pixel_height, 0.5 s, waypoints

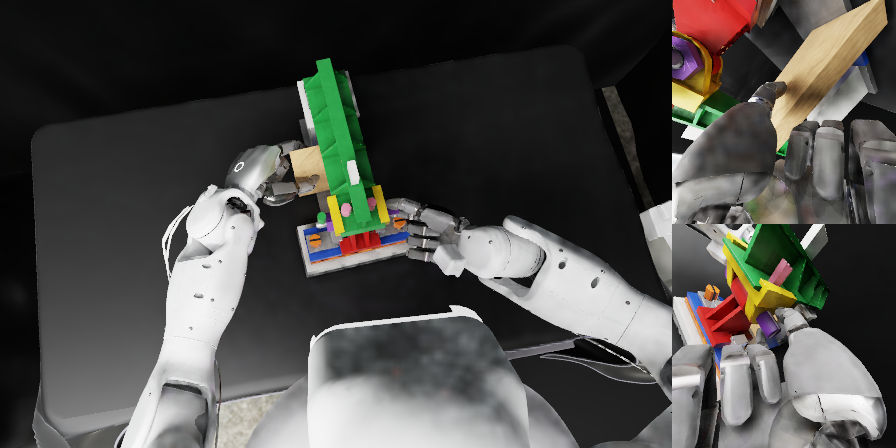R 92 935 249, -95 2 31, -1 -100 5, 32, tips -45 -75 196, -41 -116 196, -23 -78 94, -2 -80 88, 17 -86 79. L -43 978 338, 75 64 18, -23 0 97, 24, tips -52 80 189, -50 114 191, -27 82 91, -7 83 86, 12 89 76. Camera 1101, 0 97 23, 100 0 0

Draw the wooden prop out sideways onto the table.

R389210166500500500502t500499500i500501500m500500500r500500500 L296173122500499501492t500499500i500501500
